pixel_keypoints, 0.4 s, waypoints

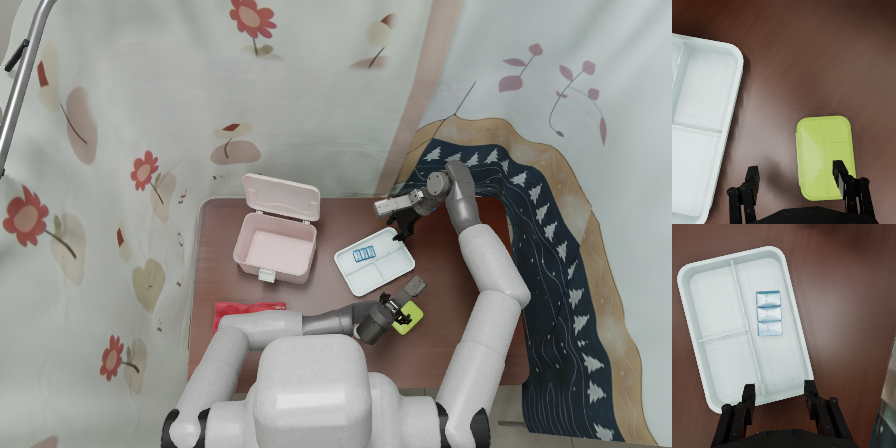R 168 17 1322, -41 46 78, -29 -88 37, 46. L 177 239 1305, 36 1 93, 69 67 -27, 71. Camera 1355, 1 -38 -92

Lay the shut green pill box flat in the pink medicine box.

R580479500560522501553496499 L559654504581660502558622504
